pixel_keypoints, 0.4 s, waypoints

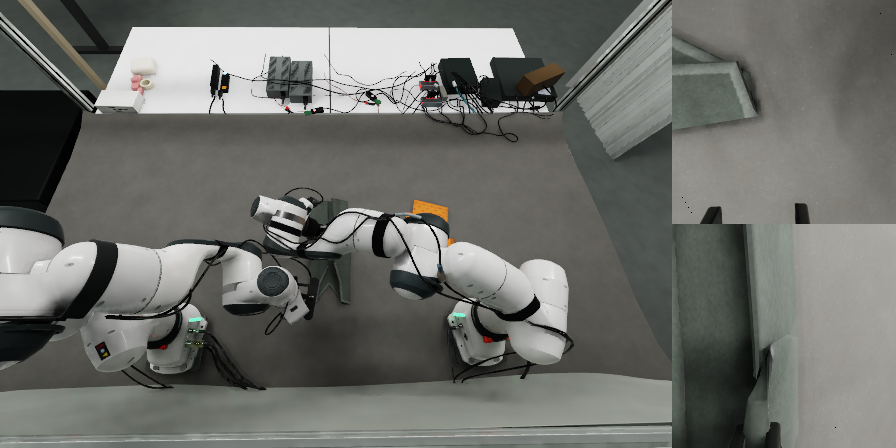R -13 51 1074, 67 30 68, 74 -30 -60, 12. L -152 266 946, -2 39 92, -16 91 -39, 39. Camera 1060, 2 -39 -92

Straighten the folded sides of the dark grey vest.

R472505485494518483498516489 L452606500455629498459599502
